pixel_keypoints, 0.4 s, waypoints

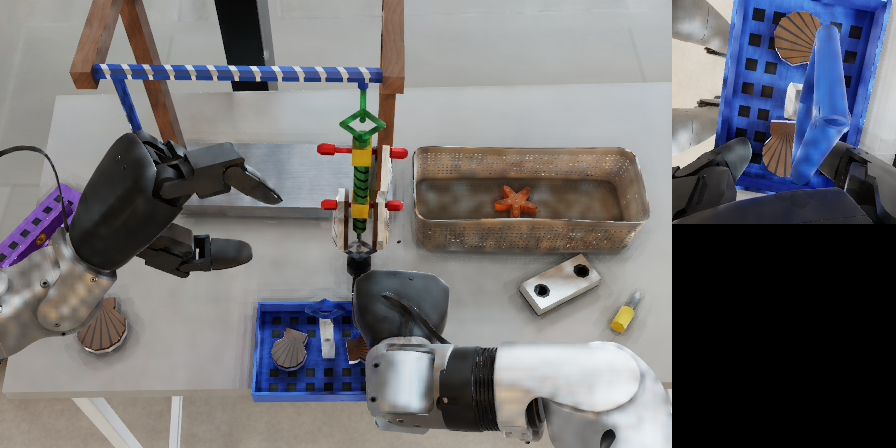R 34 123 743, -21 58 79, -17 -81 55, 45, tips -23 71 126, -21 124 117, -53 60 57. L -62 -1 566, 86 12 50, 42 -73 -54, 46, tips 4 55 129, 5 110 133, 42 40 58. Camera 702, -2 -55 -83

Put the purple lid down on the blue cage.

R674589403606746399583635405t500500500i500500500m500500500 L200512562358452590348557557t500499500i500500500
